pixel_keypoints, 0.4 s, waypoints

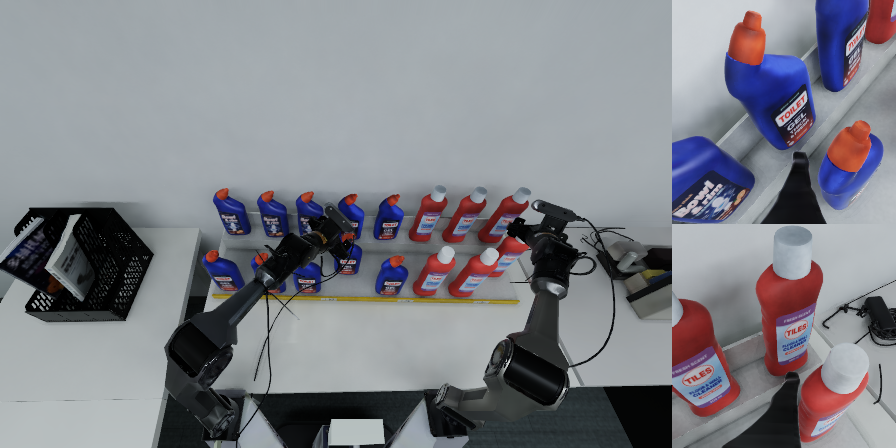R 542 17 784, 41 -21 89, 87 40 -30, 73. L 12 25 815, 43 -17 89, 68 71 -19, 65. Camera 947, 3 -62 -79

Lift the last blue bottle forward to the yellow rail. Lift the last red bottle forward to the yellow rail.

R703527558674504554711526552 L491528530519537526499502531
